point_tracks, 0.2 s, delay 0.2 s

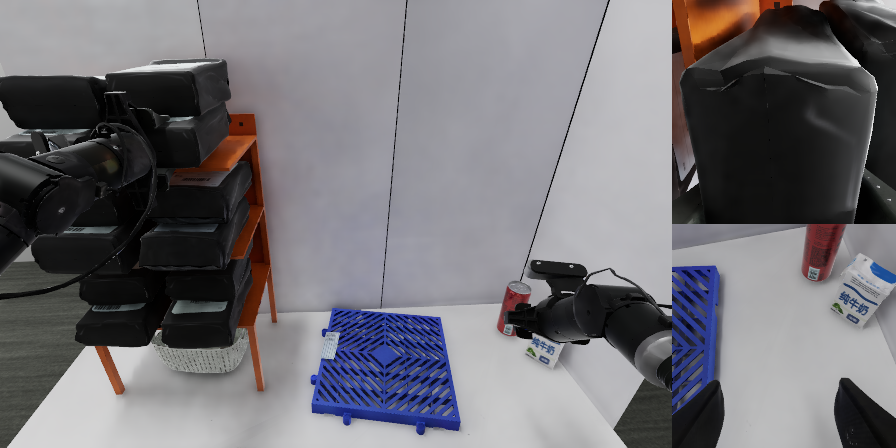R 350 177 599, 13 35 93, 98 6 -17, 56. L -248 -117 492, 9 -42 90, -1 -90 -43, 57. Camera 683, -1 -89 -45
0: (571.0, 318.5, 0.488)
1: (513.4, 322.8, 0.605)
2: (560.2, 327.6, 0.593)
10: (104.3, 164.9, 0.384)
11: (156.6, 114.5, 0.475)
12: (168.4, 168.4, 0.508)

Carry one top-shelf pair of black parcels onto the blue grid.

0: (571.0, 318.6, 0.488)
1: (513.5, 322.7, 0.605)
2: (559.9, 327.6, 0.593)
10: (96.0, 166.5, 0.360)
11: (161.8, 129.0, 0.459)
12: (167.4, 156.0, 0.475)
